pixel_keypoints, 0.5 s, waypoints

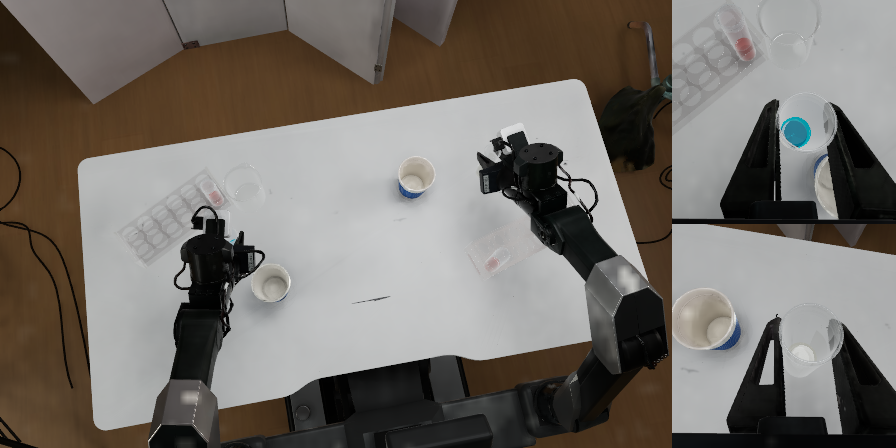R 293 -131 1071, -26 -55 79, 94 -33 8, 29. L -191 23 1026, 2 -52 85, 100 2 0, 29. Camera 1210, 0 -26 -97

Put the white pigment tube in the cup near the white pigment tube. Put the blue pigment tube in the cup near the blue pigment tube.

R623415506579387505596372506 L414610487442554488421548490
